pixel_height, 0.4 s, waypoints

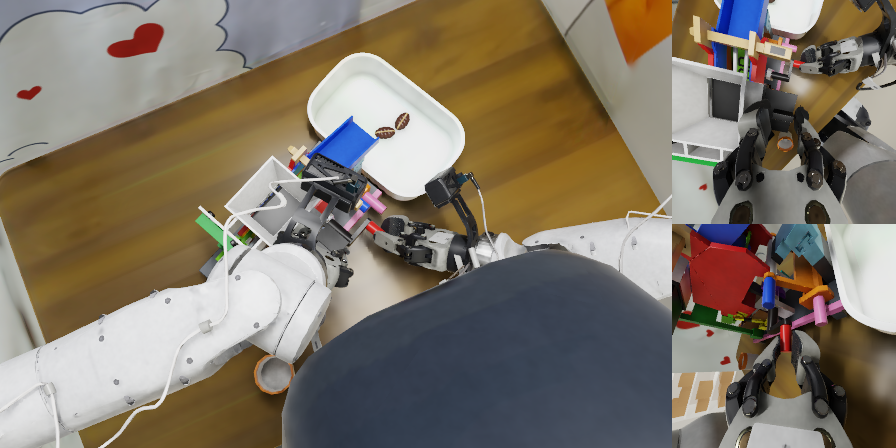R 69 948 191, -90 33 29, 44 75 50, 15. L -14 801 144, 21 91 37, 88 -1 -47, 30. Camera 1030, 0 98 21, 100 0 0

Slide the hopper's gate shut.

R381235082500500500485 L322246229500500499470
